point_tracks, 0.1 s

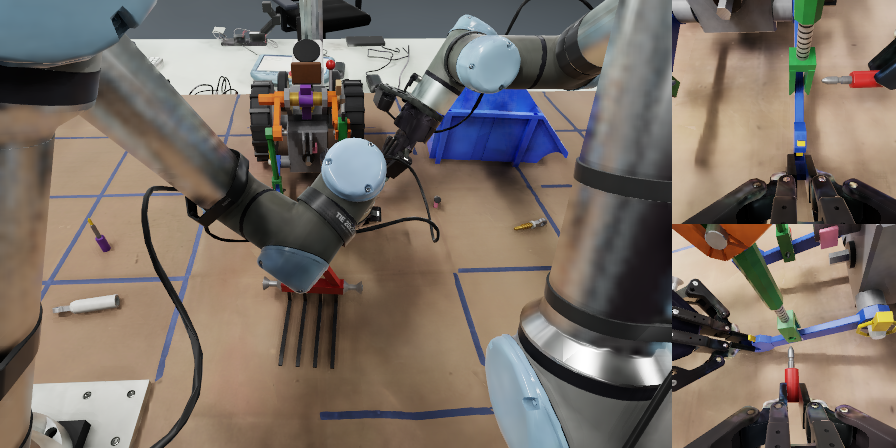R 81 -84 784, -51 76 40, -5 -49 87, 13. L 12 0 757, -4 20 98, 100 -3 4, 11. Camera 562, 1 -71 -70
0: (411.2, 130.9, 0.736)
1: (377.6, 185.5, 0.769)
2: (375.3, 179.0, 0.798)
10: (346.1, 209.4, 0.640)
11: (350.1, 223.8, 0.758)
12: (334.4, 224.3, 0.757)

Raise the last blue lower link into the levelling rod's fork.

0: (411.2, 130.9, 0.736)
1: (377.2, 184.1, 0.775)
2: (375.8, 180.2, 0.793)
10: (346.6, 202.1, 0.634)
11: (348.1, 221.1, 0.750)
12: (337.5, 221.3, 0.749)
